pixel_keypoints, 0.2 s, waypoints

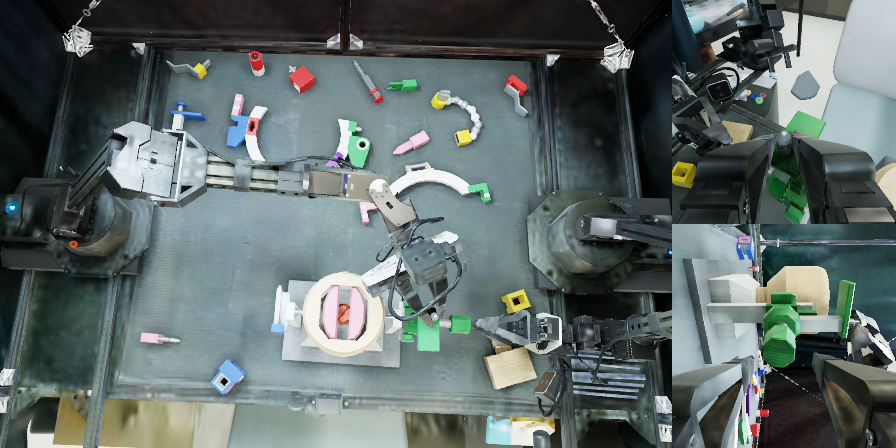R 241 170 870, -100 -6 1, 1 -27 -96, 45. L 149 141 784, 41 89 21, -89 44 -12, 12. Camera 1008, 0 -27 -96

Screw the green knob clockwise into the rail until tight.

R709656500633652503643647497 L567535500591643501603634499
